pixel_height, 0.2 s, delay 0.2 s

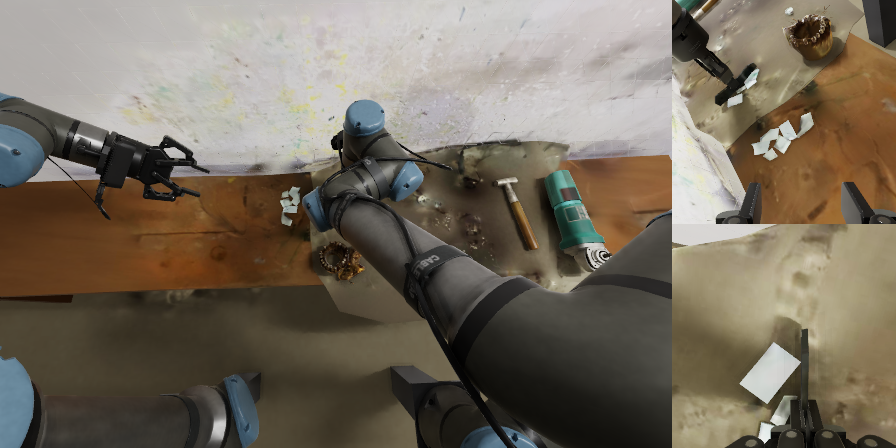R 56 713 343, 0 100 0, 96 0 27, 5. L -308 555 293, 73 68 -3, -43 43 -79, 55. Camera 736, 1 95 33, 100 -1 0

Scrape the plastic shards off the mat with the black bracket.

R344195023500494500496 L201182181500500500501
